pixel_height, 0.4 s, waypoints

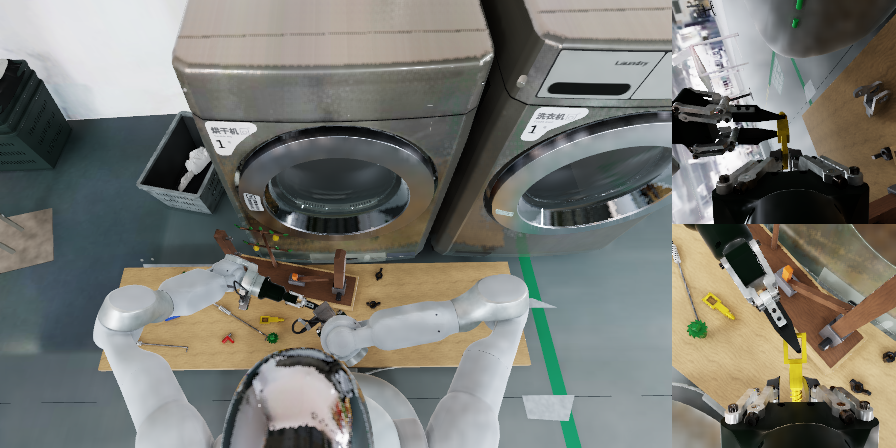R -43 1156 295, -14 92 36, 77 -13 62, 25. L -65 1153 329, 93 20 -29, -11 95 30, 6. Camera 1491, -2 88 47, 100 2 0

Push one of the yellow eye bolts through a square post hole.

R335313380500477492501 L315286326484465491494
